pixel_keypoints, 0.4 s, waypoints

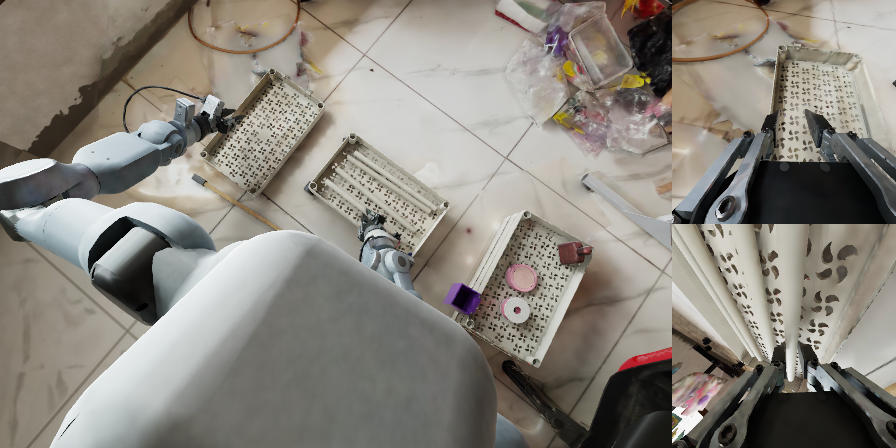R 88 -36 1134, -11 -48 87, -55 76 35, 17. L -299 -334 1164, 44 -45 78, 83 52 -18, 36. Camera 1181, 0 -16 -99

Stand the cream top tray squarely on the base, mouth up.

R537512500531478502527486497 L368346512404338510387321507
